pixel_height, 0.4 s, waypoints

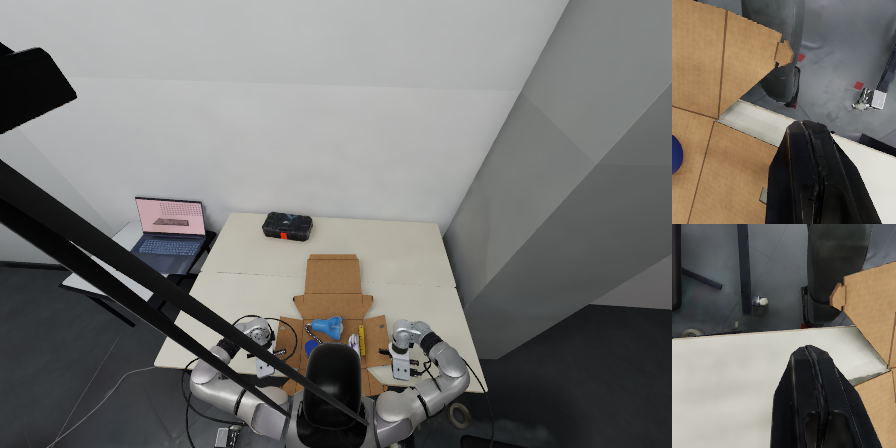R 198 949 223, -5 89 -45, -99 2 14, 0. L -210 943 233, 14 89 -43, -96 1 -28, 0. Camera 1034, 0 72 69, 100 0 0

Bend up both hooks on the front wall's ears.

R395380077496485501500 L271377081498519501500
